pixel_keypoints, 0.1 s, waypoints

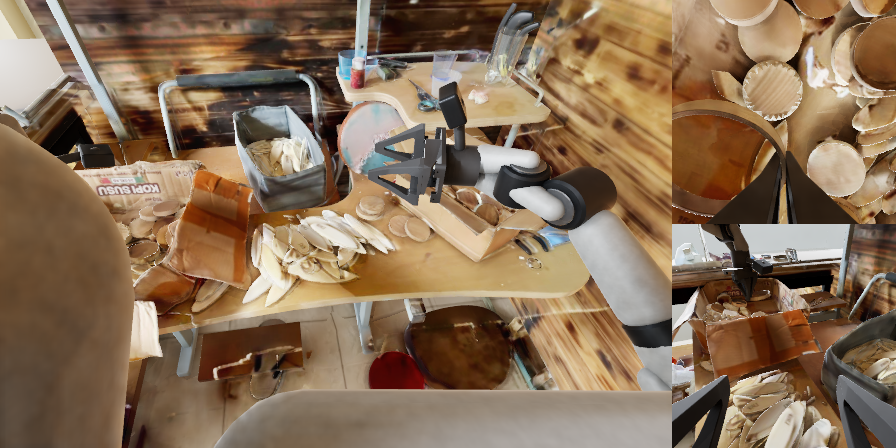R 64 -93 490, -97 -10 21, 22 -70 68, 69. L -436 -4 563, 12 65 75, 61 55 -57, 3. Base. Camera 483, 1 -70 -71

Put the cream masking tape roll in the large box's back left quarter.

R628413501539433501547382501 L183413519243495523240488516 B500500500
